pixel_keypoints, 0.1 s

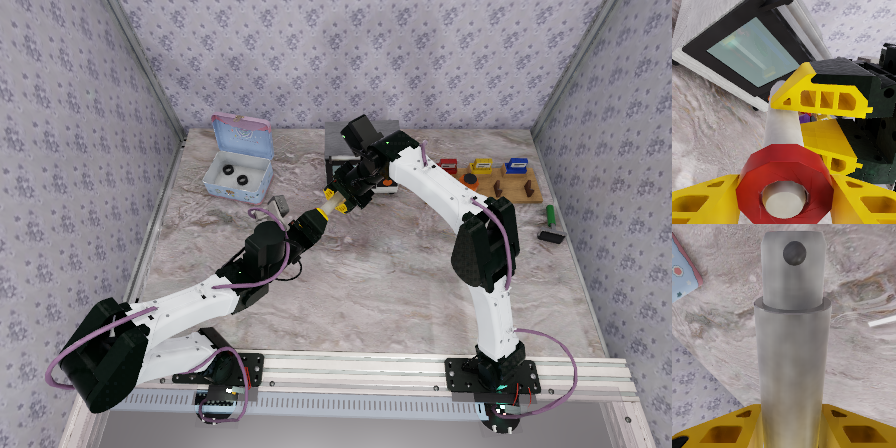R -2 -55 906, -53 39 75, 67 74 8, 24. L -44 -12 858, 54 -56 63, 50 -38 -78, 39. Camera 906, -2 -53 -85

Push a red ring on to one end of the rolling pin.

R526431496492461493500476493 L449536504487482507478494497
